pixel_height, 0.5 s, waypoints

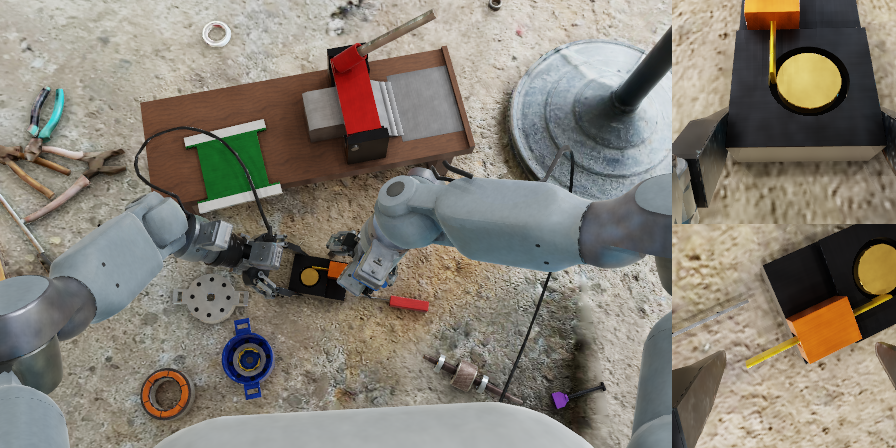R 28 1142 267, -25 97 -4, -85 -20 49, 83. L -60 1181 266, 75 65 -12, -17 2 -99, 70. Camera 1197, 0 96 29, 100 0 0

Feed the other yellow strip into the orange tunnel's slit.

R350270056513464486501 L299279009499500502459
